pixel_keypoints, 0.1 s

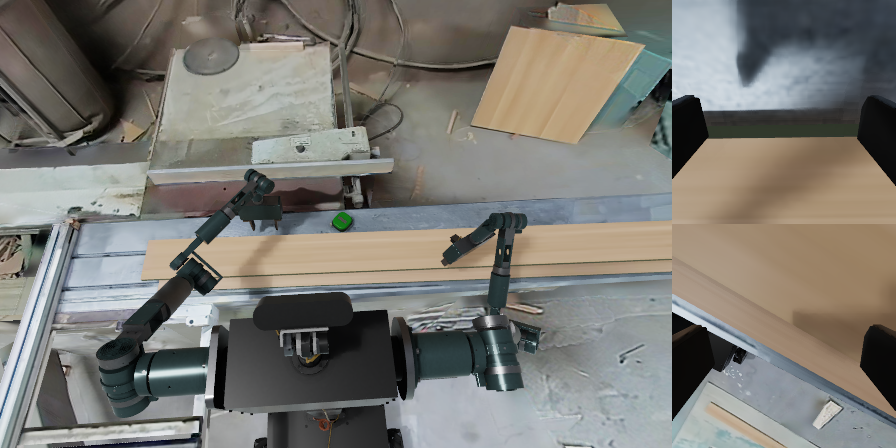R 411 114 1314, -13 43 89, 85 -42 33, 80. L -270 8 1441, 1 57 82, 100 -2 1, 80. Camera 1328, 0 -47 -88

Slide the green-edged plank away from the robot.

R637534499611563498630542501 L424476503443504503417505503
